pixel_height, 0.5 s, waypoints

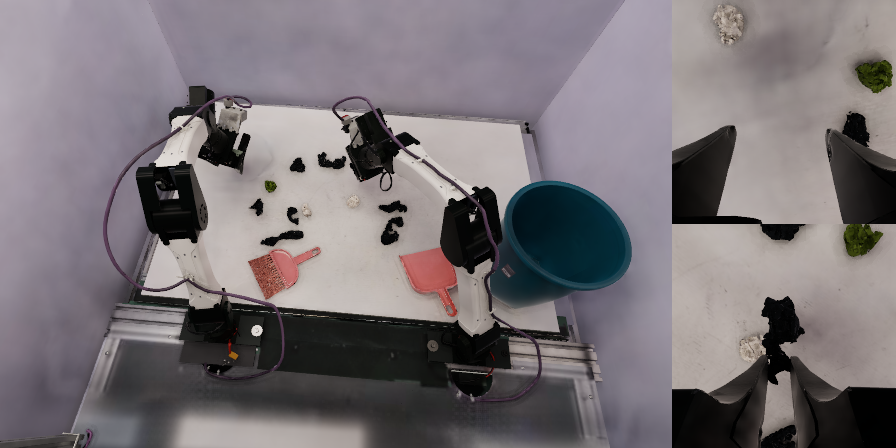R 80 841 594, -28 83 49, 86 0 51, 15. L -298 848 627, 14 92 36, 94 -2 -33, 72. Camera 947, 1 89 46, 100 -1 0

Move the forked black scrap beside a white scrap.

R329181078497468497497 L230181108500489504501
